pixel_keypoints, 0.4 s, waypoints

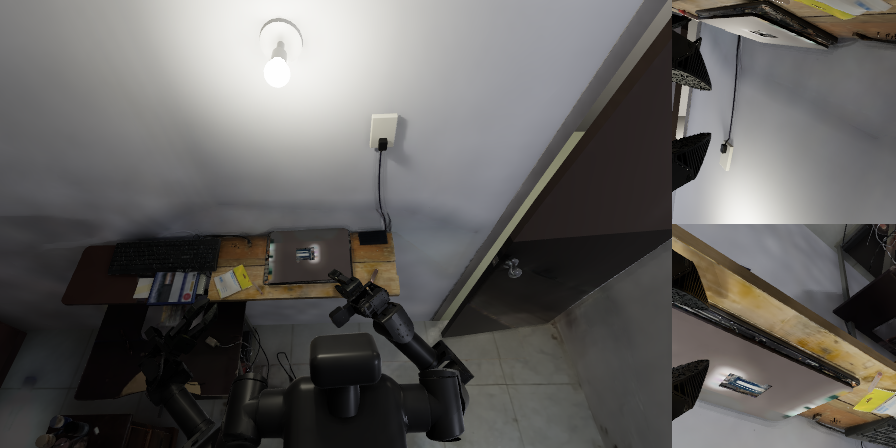R -8 205 1249, -49 -11 86, -45 -82 -36, 47. L -394 254 1101, 60 -75 28, -32 -55 -78, 41. Camera 1206, -2 -56 -83

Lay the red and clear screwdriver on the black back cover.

R518601493505600495496575492 L350665500371612497384625503
